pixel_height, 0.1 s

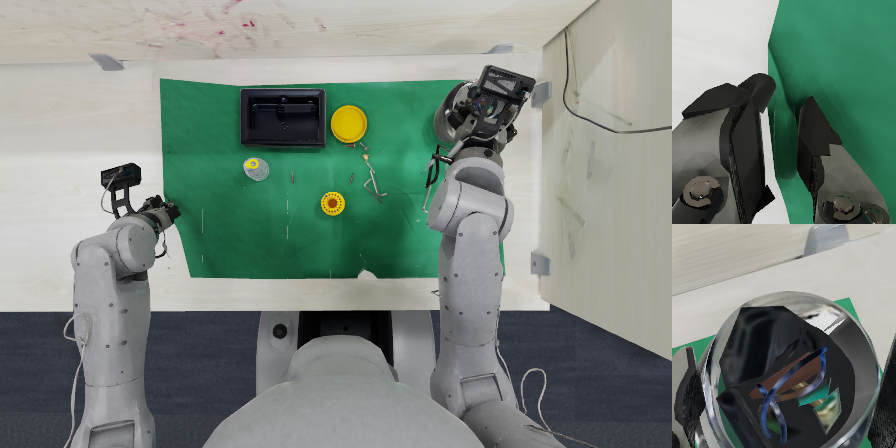R 235 667 201, 27 50 82, 95 0 -31, 71. L -403 827 17, -10 94 34, 96 1 28, 9. Camera 843, -4 100 -2, 100 4 0

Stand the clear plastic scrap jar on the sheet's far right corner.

R486098175500500500459 L168206015500500500491
